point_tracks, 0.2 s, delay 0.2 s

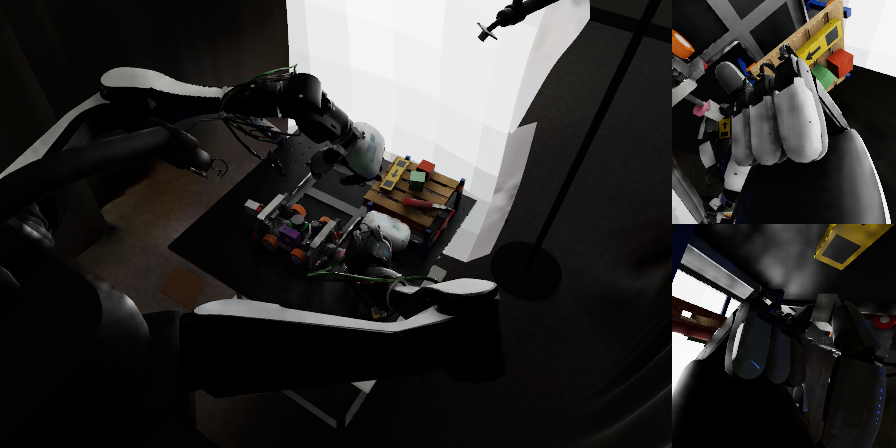R 42 68 1056, -60 15 78, -54 64 -54, 17, tips 37 92 68, 37 50 73, 23 74 6, 39 72 -7, 54 70 -19. L -8 -95 1057, -39 73 56, 90 19 39, 41, tips 35 -107 75, 36 -41 78, 19 -74 13, 34 -73 -1, 49 -73 -14. Camera 899, 0 -64 -77
0: (398.1, 251.2, 0.962)
1: (361.5, 251.7, 1.066)
2: (352.0, 264.0, 1.046)
3: (0.037, 0.092, 0.068)
4: (0.037, 0.050, 0.073)
5: (0.023, 0.074, 0.006)
6: (0.039, 0.072, -0.007)
7: (0.054, 0.070, -0.019)
10: (356.8, 127.4, 0.990)
11: (345.5, 180.4, 1.069)
12: (318.3, 173.6, 1.045)
13: (0.035, -0.107, 0.075)
14: (0.036, -0.041, 0.078)
15: (0.019, -0.074, 0.013)
16: (0.034, -0.073, -0.001)
17: (0.049, -0.073, -0.014)

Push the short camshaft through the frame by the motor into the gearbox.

0: (391.1, 249.6, 0.964)
1: (353.4, 251.7, 1.065)
2: (348.2, 258.6, 1.054)
3: (0.037, 0.093, 0.069)
4: (0.037, 0.049, 0.073)
10: (356.6, 127.4, 0.991)
11: (346.8, 180.8, 1.070)
12: (316.7, 173.3, 1.044)
17: (0.048, -0.073, -0.014)
